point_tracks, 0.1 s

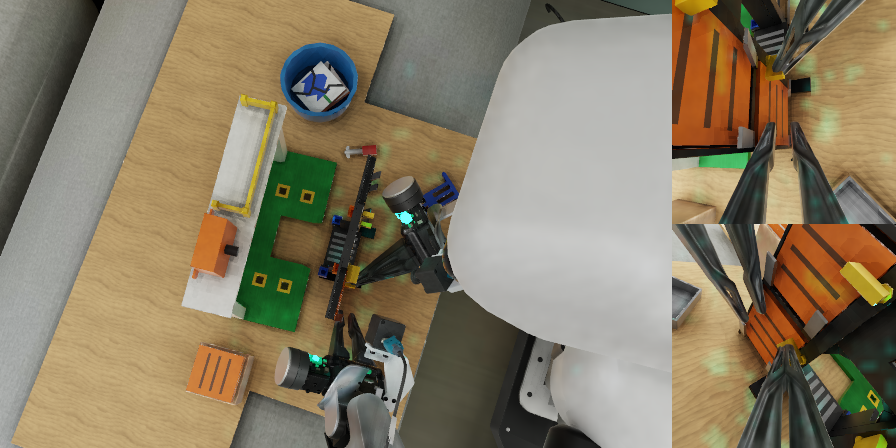R 31 63 883, -87 46 18, -50 -80 -34, 0. L 14 112 877, -5 -63 77, 91 29 30, 12. Camera 955, 0 -18 -98
0: (455.4, 230.9, 0.862)
1: (367.1, 285.2, 0.887)
2: (358.8, 271.8, 0.880)
10: (356.0, 405.4, 0.785)
11: (360.8, 324.2, 0.882)
12: (335.5, 317.0, 0.872)

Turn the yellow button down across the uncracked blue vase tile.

0: (454.0, 232.2, 0.863)
1: (365.9, 286.5, 0.888)
2: (357.6, 273.3, 0.881)
10: (356.0, 405.6, 0.785)
11: (360.6, 324.2, 0.882)
12: (335.7, 317.2, 0.873)
